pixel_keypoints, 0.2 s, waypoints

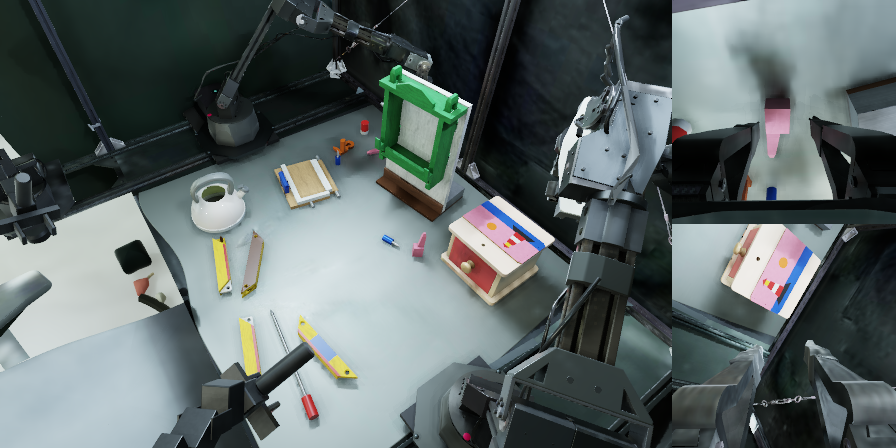R 308 -55 618, 18 26 95, 32 -93 19, 29. L 151 -223 1189, -23 72 65, 42 68 -60, 40. Camera 794, -1 -65 -76

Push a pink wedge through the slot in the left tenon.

R750388500715468499723416501 L570317500561388498548366502
